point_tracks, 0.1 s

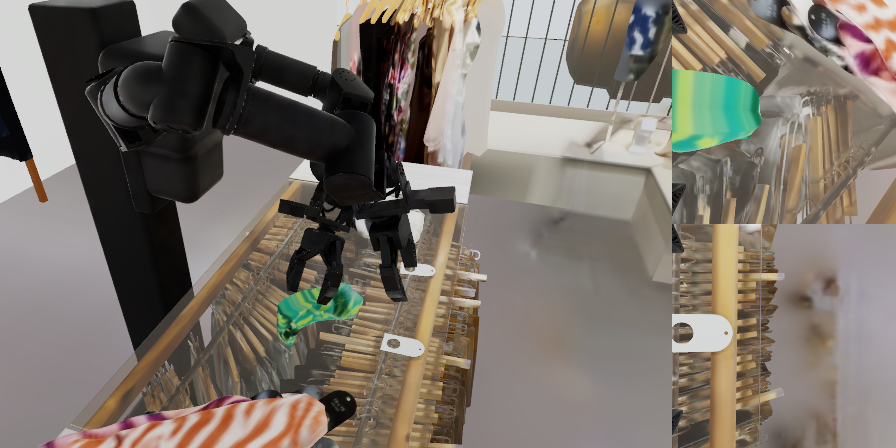R 138 127 938, 29 86 43, -30 51 -81, 103. L -68 170 1044, -28 96 -7, -65 -14 75, 101. Camera 759, 0 -85 -53
0: (393.0, 237.2, 0.887)
1: (413.3, 271.0, 0.988)
2: (401.5, 310.4, 0.888)
10: (320.5, 249.5, 1.052)
11: (288.4, 296.1, 1.090)
12: (322.1, 310.8, 0.999)

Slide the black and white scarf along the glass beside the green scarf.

0: (392.9, 237.2, 0.887)
1: (413.3, 271.1, 0.988)
2: (401.5, 310.4, 0.889)
10: (321.5, 237.2, 1.036)
11: (288.9, 285.0, 1.074)
12: (323.8, 298.9, 0.982)
